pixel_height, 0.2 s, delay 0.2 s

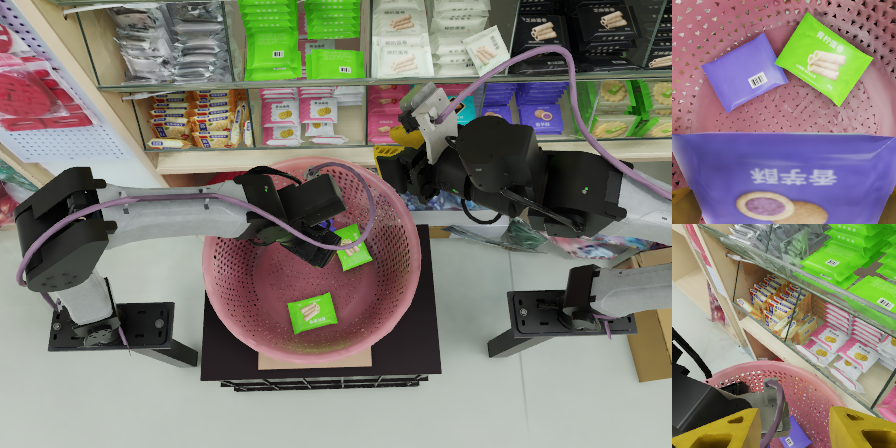R 59 643 342, -72 41 55, 65 12 75, 30. L -67 919 312, 18 96 19, 83 -5 -56, 76. Camera 979, -2 94 34, 100 2 0

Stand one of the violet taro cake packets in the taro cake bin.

R391136361501503515501 L331193182499440434497
